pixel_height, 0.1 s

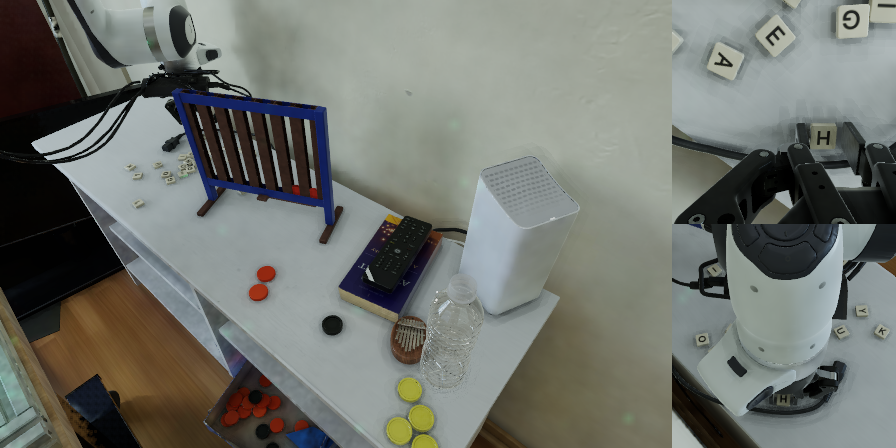R -360 548 923, 0 100 0, -100 0 0, 31. Camera 563, -4 69 72, 100 5 0

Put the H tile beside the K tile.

R204133015500500500469
